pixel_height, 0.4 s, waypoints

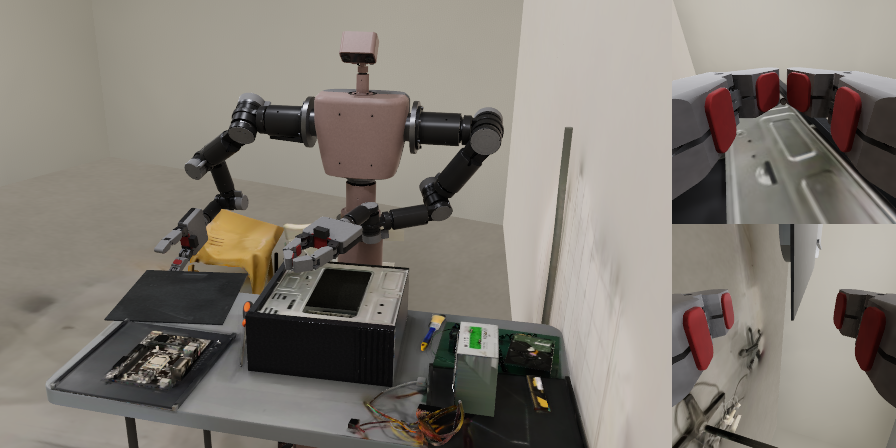R -590 908 2078, -33 25 -91, -8 -97 -24, 106. L -122 708 1617, -54 11 -84, -84 0 54, 8. Camera 912, 0 34 94, 100 0 0

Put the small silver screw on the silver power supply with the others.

R164265004500500500500 L316284196504496499499
